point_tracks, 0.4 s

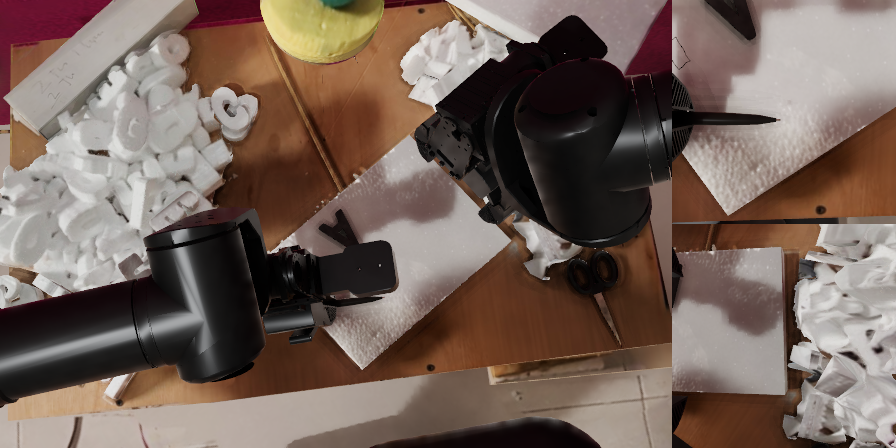R 131 -44 878, 0 23 97, 66 73 -17, 73. L -16 95 990, 27 19 94, 13 96 -23, 8. Camera 1056, 0 -23 -97
0: (479.7, 145.0, 0.761)
1: (430.5, 150.2, 0.885)
2: (491.2, 213.7, 0.870)
10: (290.5, 292.7, 0.877)
11: (324.2, 315.9, 0.987)
12: (321.2, 292.3, 0.993)

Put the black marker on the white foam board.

0: (479.6, 145.2, 0.761)
1: (430.4, 150.3, 0.886)
2: (491.1, 213.9, 0.870)
10: (336.3, 268.0, 0.896)
11: (361.0, 296.0, 1.006)
12: (362.7, 279.6, 1.010)
